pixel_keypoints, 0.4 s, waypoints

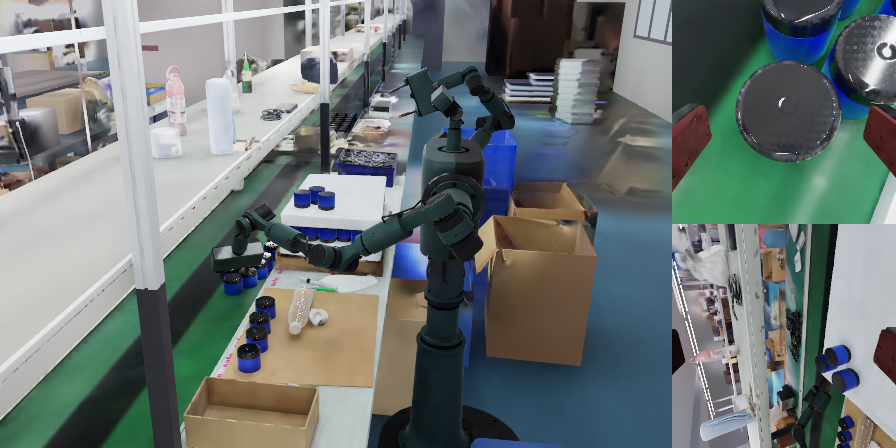R 220 -434 2298, -91 33 25, 40 88 25, 86. L -324 156 2016, -23 54 81, 93 -12 35, 69. Camera 897, 0 -94 -34

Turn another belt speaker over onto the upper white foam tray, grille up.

L402555504410579503386586505
